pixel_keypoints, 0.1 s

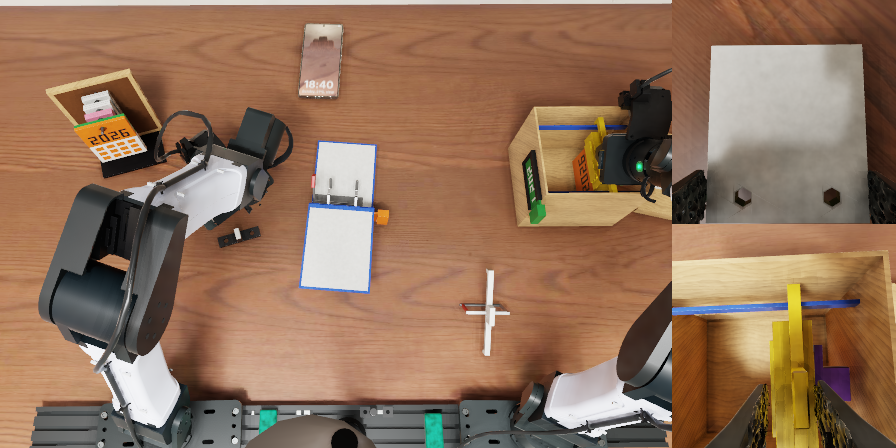R 409 -106 839, -2 -22 98, 100 -1 1, 25. L -186 -55 919, -36 -1 93, 74 -61 28, 79. Camera 883, 0 -34 -94

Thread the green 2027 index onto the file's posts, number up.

R818408497757394498788394497 L400435482402421478374454493
